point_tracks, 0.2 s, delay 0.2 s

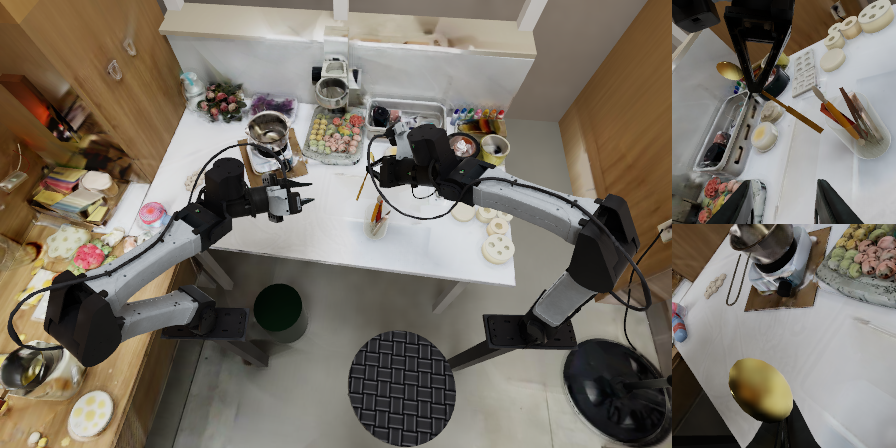R 84 -131 868, -69 -16 70, 72 -20 66, 2. L -64 -71 816, 90 -19 40, 13 98 17, 31. Camera 933, -2 -46 -89
0: (414.4, 171.8, 0.783)
1: (368.5, 169.0, 0.860)
2: (374.7, 168.1, 0.875)
10: (253.8, 201.0, 0.768)
11: (308.7, 203.5, 0.820)
12: (305.4, 180.8, 0.812)

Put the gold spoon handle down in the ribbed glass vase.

0: (414.4, 180.5, 0.747)
1: (376.2, 167.4, 0.837)
2: (383.2, 164.4, 0.844)
10: (241.6, 195.4, 0.736)
11: (297.5, 205.8, 0.795)
12: (293.2, 183.6, 0.807)
